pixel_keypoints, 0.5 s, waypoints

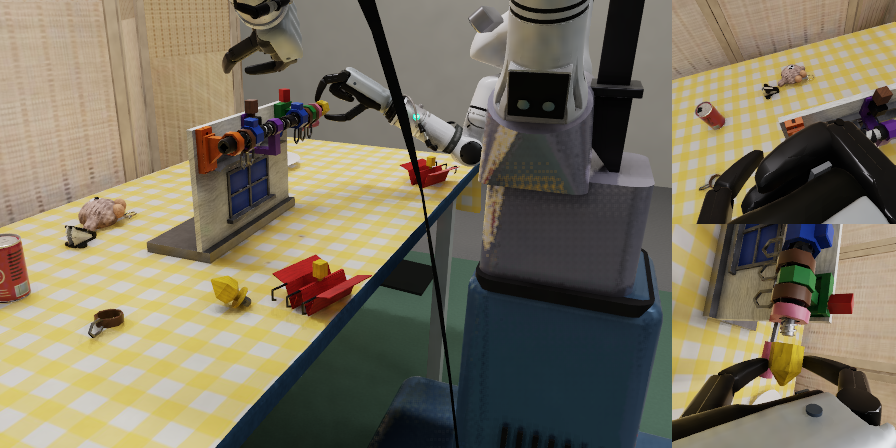R -28 -231 1163, -85 52 -1, -50 -82 -26, 27, tips -7 75 133, -6 125 140, -14 89 85, -32 88 81, -51 93 79. L -134 -212 801, -67 48 56, 58 -14 80, 33, tips 13 68 134, 15 123 140, 20 86 84, 37 87 77, 55 94 72. Camera 391, 0 -93 -35

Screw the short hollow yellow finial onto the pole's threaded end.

R537281500488334497483321504t500500500m500500500l500500500 L427175498410281509391302507t500500500i500499500l500500500
